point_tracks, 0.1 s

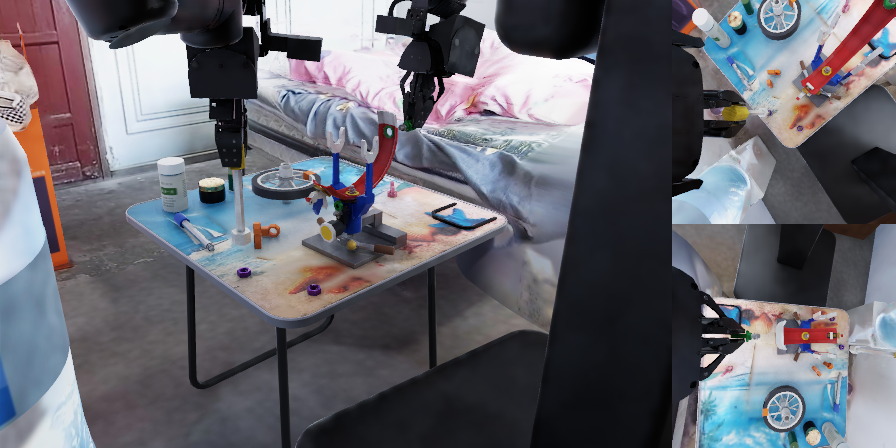R 142 -187 1077, -18 96 23, -69 -29 66, 7. L -150 -103 878, -1 91 41, -2 41 -91, 24. Camera 461, 0 -92 -40
0: (428.6, 52.4, 1.050)
1: (420.2, 121.6, 1.068)
2: (408.8, 119.1, 1.086)
10: (228.4, 71.2, 0.829)
11: (231.4, 158.7, 0.858)
12: (236.5, 149.7, 0.898)

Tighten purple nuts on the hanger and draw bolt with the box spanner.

0: (428.5, 52.4, 1.050)
1: (418.7, 121.3, 1.071)
2: (410.1, 119.4, 1.084)
10: (228.9, 79.9, 0.833)
11: (233.3, 164.2, 0.873)
12: (235.7, 160.0, 0.891)
